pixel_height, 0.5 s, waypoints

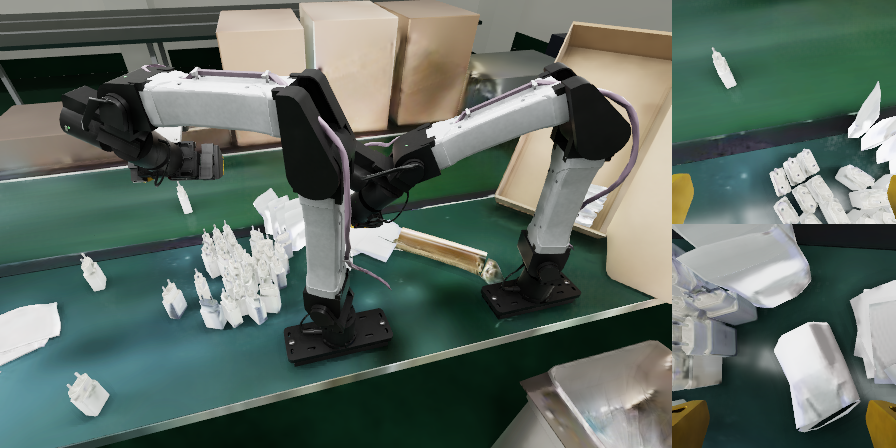R 4 478 564, -47 80 38, 84 28 46, 77. L -284 350 575, -4 68 73, 100 -1 7, 94. Camera 613, 0 65 76, 100 0 0

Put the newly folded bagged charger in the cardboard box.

R354238110532450483503 L186169263
